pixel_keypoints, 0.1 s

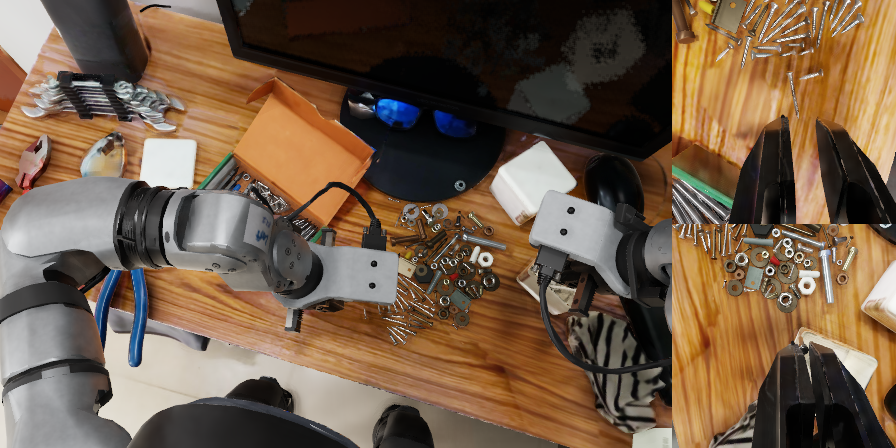R 212 43 578, -35 13 93, 40 -88 27, 4. L 3 76 631, 38 30 87, -9 95 -29, 14. Camera 669, 0 -28 -96

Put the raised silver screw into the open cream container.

R839524504742566510748540507 L453567502497631505499578507
